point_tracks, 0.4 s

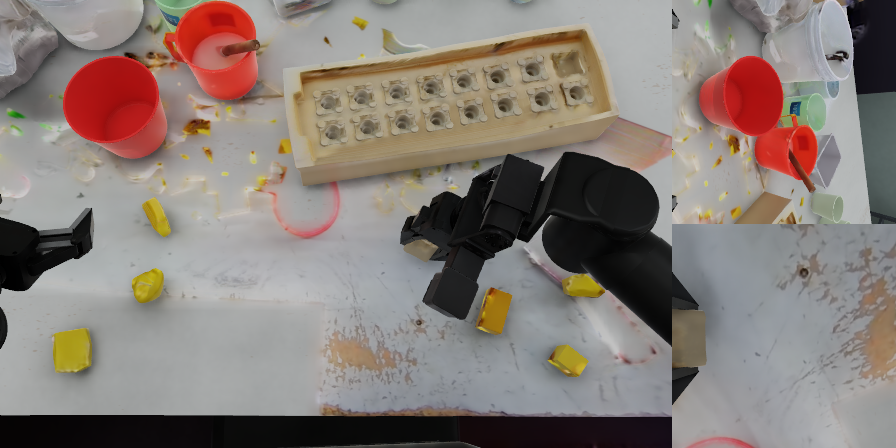R 123 26 830, -32 23 92, -86 -48 -18, 39. L -335 -32 684, 19 -62 76, 97 25 -4, 107. Camera 857, -1 -26 -97
0: (466.5, 222.8, 0.719)
1: (439.3, 252.2, 0.835)
2: (405.1, 232.7, 0.824)
10: (-15.5, 266.5, 0.593)
11: (102.1, 210.6, 0.681)
12: (-0.2, 183.6, 0.686)

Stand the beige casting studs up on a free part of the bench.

0: (435.1, 248.0, 0.712)
1: (415.2, 255.6, 0.833)
2: (382.1, 246.2, 0.821)
